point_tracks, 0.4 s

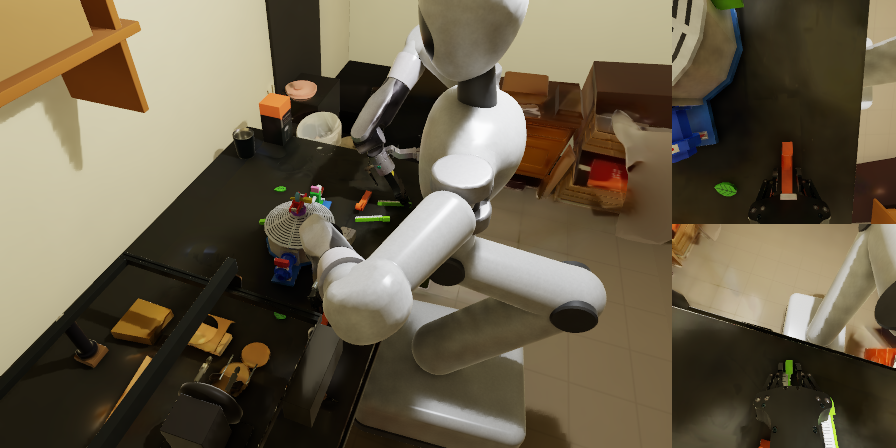R 231 -76 1450, 52 70 49, -10 62 -78, 24. L -25 228 1135, 1 72 69, 93 25 -27, 33. Camera 976, 0 -72 -69
0: (389.2, 173.5, 1.391)
1: (406.0, 197.1, 1.467)
2: (406.3, 204.8, 1.433)
10: (325.1, 283.0, 1.052)
11: (336.1, 315.4, 1.128)
12: (317.0, 309.1, 1.142)

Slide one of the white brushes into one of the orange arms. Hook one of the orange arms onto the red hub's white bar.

0: (390.8, 175.6, 1.395)
1: (407.5, 199.1, 1.470)
2: (407.8, 206.9, 1.436)
10: (325.9, 285.3, 1.060)
11: (337.0, 317.2, 1.136)
12: (318.0, 311.0, 1.150)
